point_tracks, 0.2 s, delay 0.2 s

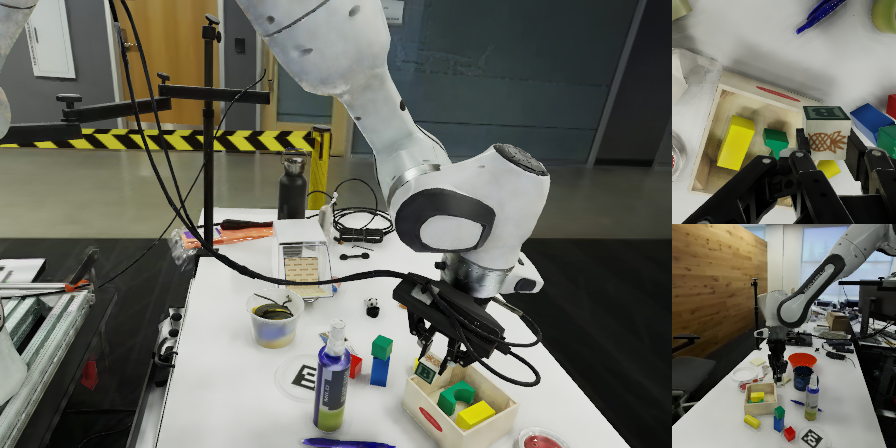R 149 208 708, -17 83 54, -78 -45 44, 30. Camera 607, 9 -91 -41
0: (458.4, 302.7, 0.643)
1: (448.3, 370.0, 0.696)
2: (419.7, 350.8, 0.719)

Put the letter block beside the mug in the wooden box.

0: (477.9, 312.3, 0.678)
1: (453.7, 368.6, 0.739)
2: (445.2, 358.9, 0.752)
